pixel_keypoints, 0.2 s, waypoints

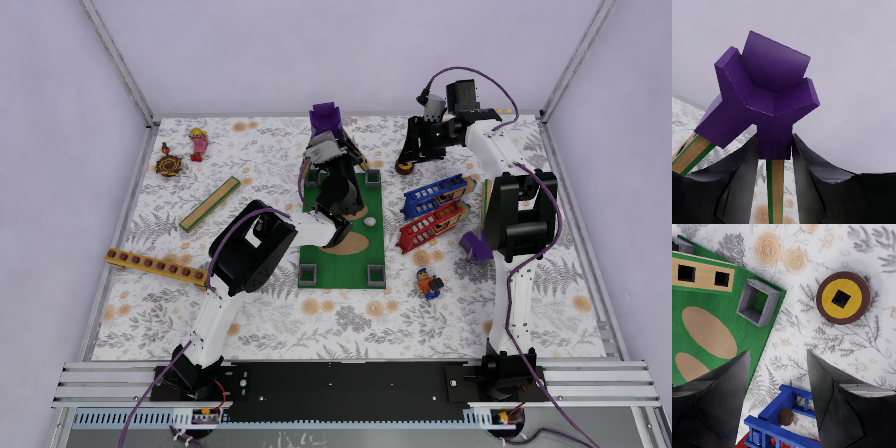R 179 -164 1072, -58 2 81, 81 -8 58, 44. L 0 -206 982, -24 -94 25, 88 -32 -34, 25. Camera 944, -1 -51 -86

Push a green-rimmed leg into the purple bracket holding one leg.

R608390501561401499581401503 L520444501517370508510373499
